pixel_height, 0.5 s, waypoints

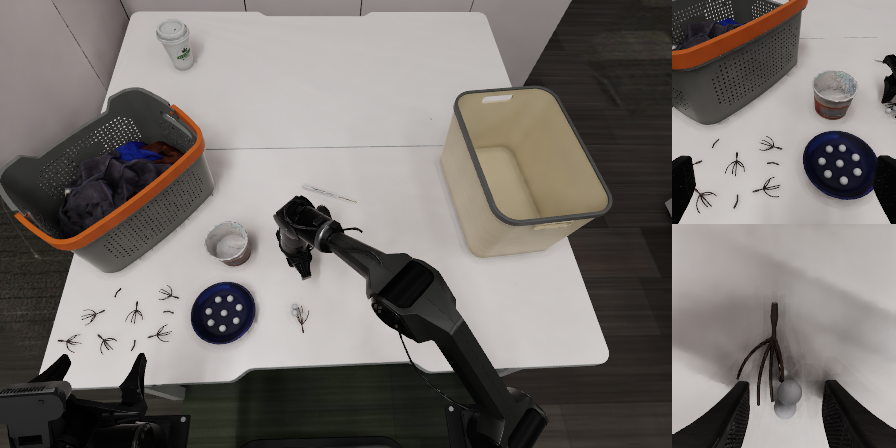R -70 847 381, -10 99 10, 36 13 -92, 39. L -310 598 95, -3 47 88, 100 2 2, 100. Camera 866, 3 88 48, 100 -3 0

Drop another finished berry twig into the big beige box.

R293253017501500501485 L102364268
